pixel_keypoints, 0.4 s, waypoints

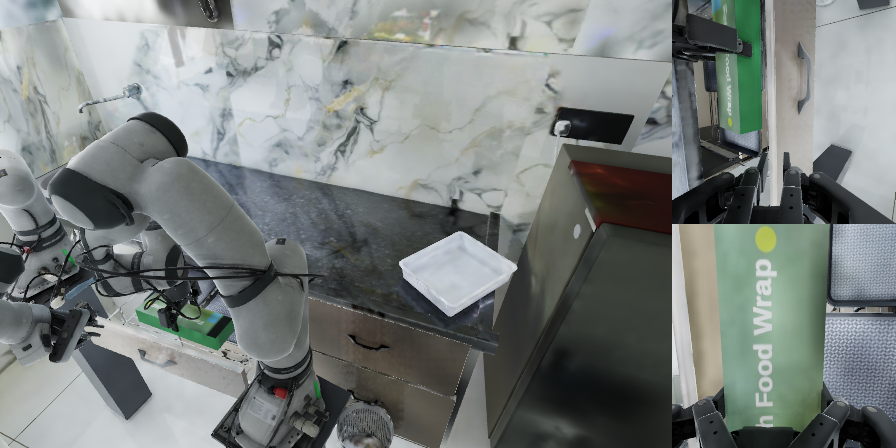R -453 289 1153, -1 82 57, 36 -53 77, 86. L -648 287 1033, 21 33 92, -29 92 -26, 20. Camera 896, -1 -80 -60

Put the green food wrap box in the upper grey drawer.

R347623535349675547363651520 L224652500258671499267645501
